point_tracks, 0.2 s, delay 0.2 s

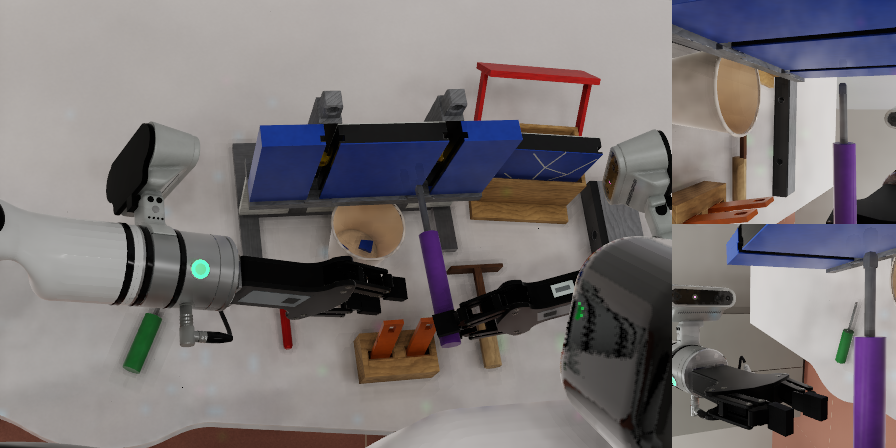R 96 87 759, -96 27 11, 20 35 91, 17. L 34 59 738, 84 13 52, 53 -37 -76, 30. Camera 860, 18 -39 -90
0: (588.7, 289.0, 0.746)
1: (447.2, 321.3, 0.743)
2: (451.1, 331.9, 0.776)
10: (247.6, 281.4, 0.675)
11: (395.4, 285.8, 0.719)
12: (360.7, 304.9, 0.757)

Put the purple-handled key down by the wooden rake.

0: (603.7, 282.4, 0.751)
1: (463.8, 316.3, 0.755)
2: (465.5, 322.0, 0.774)
10: (168.2, 266.4, 0.645)
11: (320.7, 276.5, 0.700)
12: (282.2, 296.3, 0.736)
